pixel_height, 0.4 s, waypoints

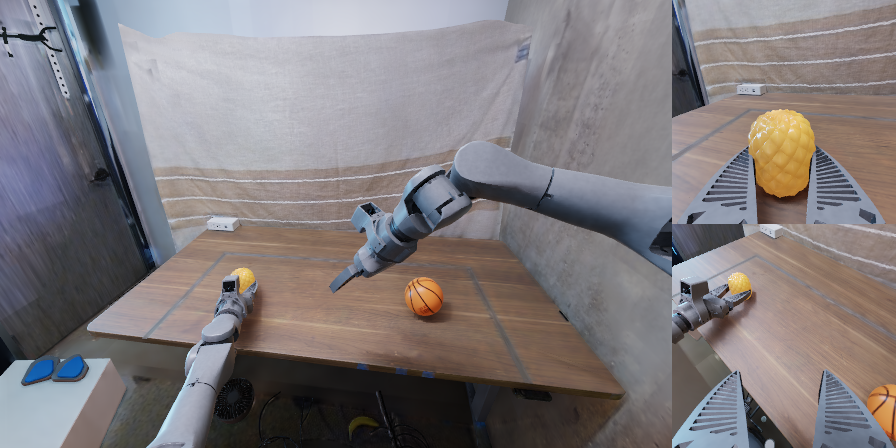R 37 421 545, -34 82 46, 80 0 60, 104. L -329 606 752, -18 28 94, 98 4 17, 76. Base. Camera 648, 0 44 90, 100 1 0

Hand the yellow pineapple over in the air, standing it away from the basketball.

R352279227500500500501 L242285042500500500492 B500500500
